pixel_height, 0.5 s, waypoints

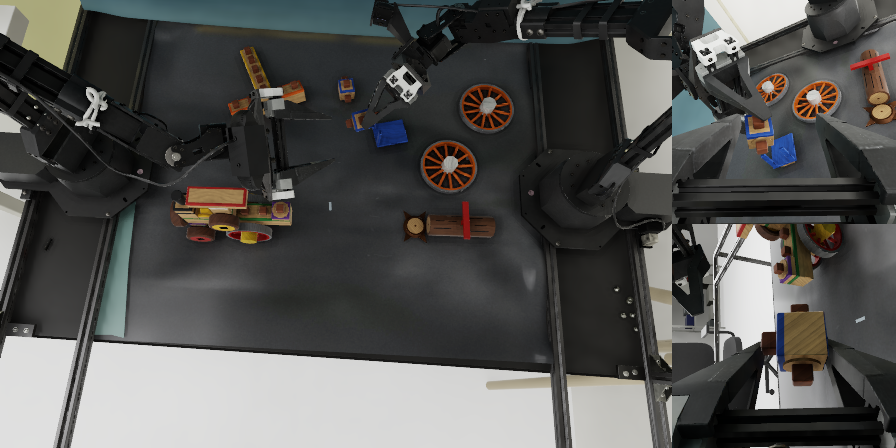R 58 629 358, -70 41 -59, 6 85 52, 42. L -10 562 288, 94 25 24, 9 48 -87, 54. Camera 811, 1 96 27, 100 -1 0

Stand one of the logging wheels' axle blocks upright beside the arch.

R367121183500500500458 L336130191500476501499
